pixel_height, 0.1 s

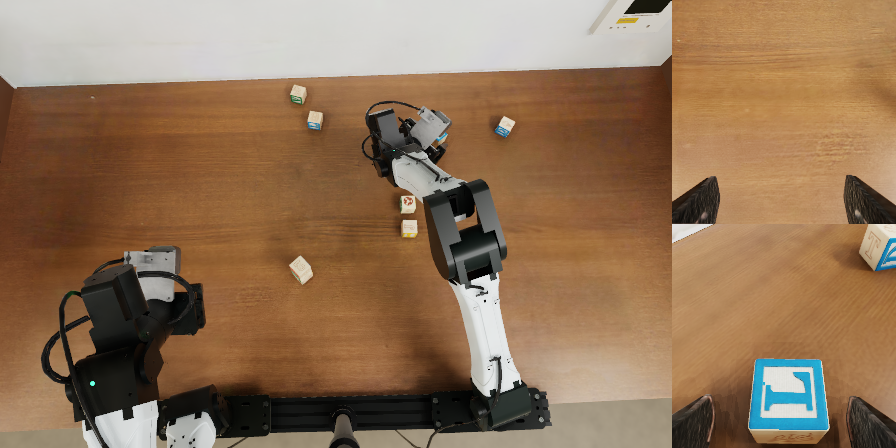R 219 911 525, 65 50 57, 67 -1 -75, 66. L -258 725 138, -1 83 56, 100 -1 4, 65. Camera 929, 0 94 33, 100 0 0

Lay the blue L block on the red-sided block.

R434138019499499500499 L179291204500500500501
